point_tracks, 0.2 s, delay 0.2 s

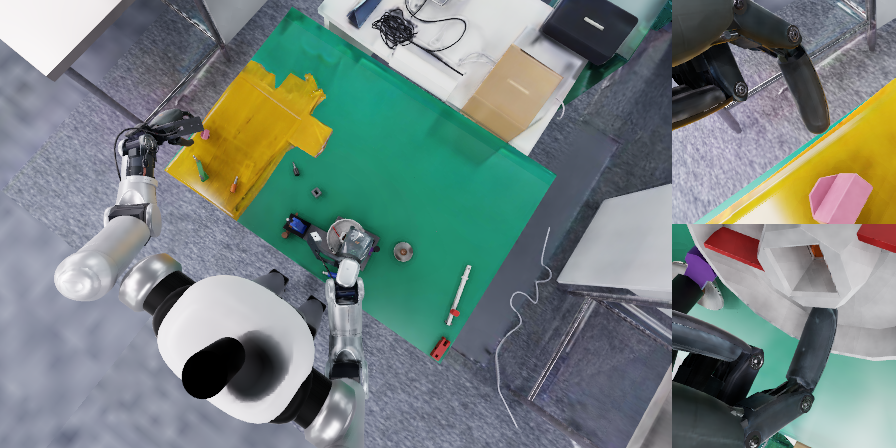R 38 50 1054, 9 -3 100, 49 -87 -7, 43, tips 82 127 66, 56 139 146, 33 96 74, 11 104 76, -12 113 68. L -490 -319 1085, 38 13 92, -20 98 -5, 55, tips 54 -119 103, 2 -149 153, -10 -96 73, -31 -98 75, -50 -97 68. Camera 1117, 1 -13 -99
0: (345.3, 242.0, 0.935)
1: (342.8, 247.1, 1.056)
2: (352.2, 230.8, 1.052)
3: (0.082, 0.127, 0.066)
4: (0.056, 0.139, 0.146)
5: (0.033, 0.096, 0.074)
6: (0.011, 0.104, 0.076)
7: (-0.012, 0.113, 0.068)
10: (162.1, 115.5, 0.974)
11: (190.4, 141.6, 1.083)
12: (195.4, 120.4, 1.086)
13: (0.054, -0.119, 0.103)
14: (0.002, -0.149, 0.153)
15: (-0.010, -0.096, 0.073)
16: (-0.031, -0.098, 0.075)
17: (-0.050, -0.097, 0.068)

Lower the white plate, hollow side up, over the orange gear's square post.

0: (345.1, 242.2, 0.943)
1: (343.7, 245.3, 1.064)
2: (350.9, 232.8, 1.061)
3: (0.082, 0.126, 0.066)
10: (162.0, 115.6, 0.975)
11: (190.3, 142.0, 1.083)
12: (195.4, 120.2, 1.087)
13: (0.054, -0.120, 0.102)
